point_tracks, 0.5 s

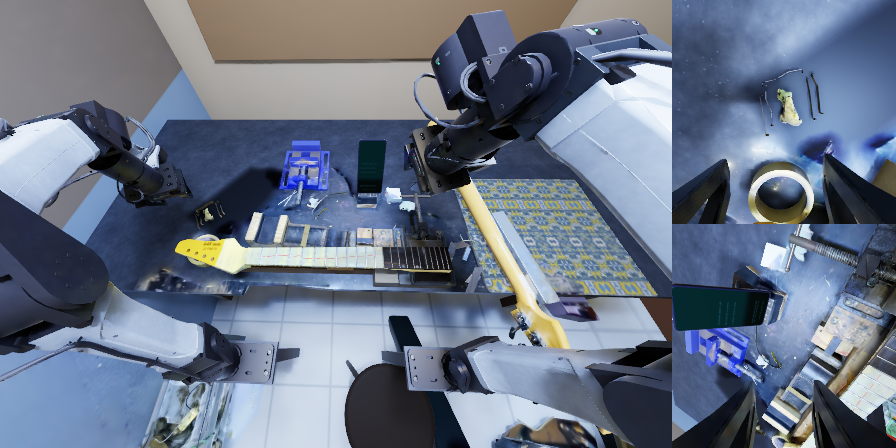R 148 -90 407, -12 11 99, 29 95 -8, 37. L -409 -68 546, -8 26 96, 92 -34 17, 60. Camera 570, -2 -50 -87
0: (456.5, 146.8, 0.289)
1: (409.2, 162.5, 0.409)
2: (418.8, 190.5, 0.405)
10: (137.5, 175.1, 0.431)
11: (191.9, 192.5, 0.553)
12: (158.9, 202.6, 0.539)

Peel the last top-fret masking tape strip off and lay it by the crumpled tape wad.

0: (456.6, 146.7, 0.289)
1: (409.3, 162.3, 0.409)
2: (418.9, 190.7, 0.405)
10: (130.9, 171.3, 0.411)
11: (188.6, 189.8, 0.534)
12: (154.2, 200.5, 0.520)
